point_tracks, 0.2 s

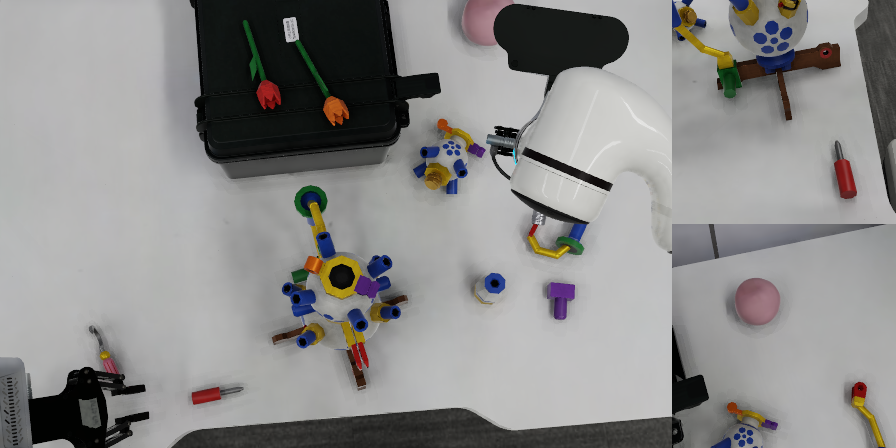R 198 -76 825, 17 -11 98, 97 17 -15, 25. L -221 194 909, 69 0 73, 18 97 -17, 25. Camera 977, 0 -27 -96
0: (547.4, 148.7, 0.707)
1: (515.0, 142.6, 0.828)
2: (561.2, 149.9, 0.821)
10: (25.2, 422.8, 0.822)
11: (134.2, 425.0, 0.905)
12: (128.6, 383.5, 0.913)

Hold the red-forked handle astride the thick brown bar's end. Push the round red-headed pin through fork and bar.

0: (561.9, 187.5, 0.742)
1: (536.6, 173.4, 0.863)
2: (580.4, 184.8, 0.854)
10: (22.1, 423.7, 0.823)
11: (132.1, 429.5, 0.904)
12: (126.5, 388.7, 0.914)
